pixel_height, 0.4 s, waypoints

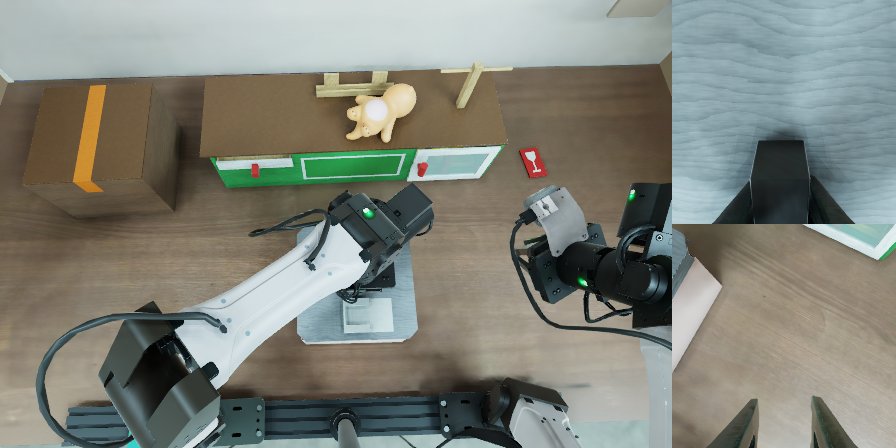R 278 561 168, -24 86 44, 88 0 48, 21. L 35 654 150, 0 100 2, 100 0 3, 20. Camera 791, 0 94 35, 100 0 0

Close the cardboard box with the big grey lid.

R526252230500500500501 L356280125500500501489
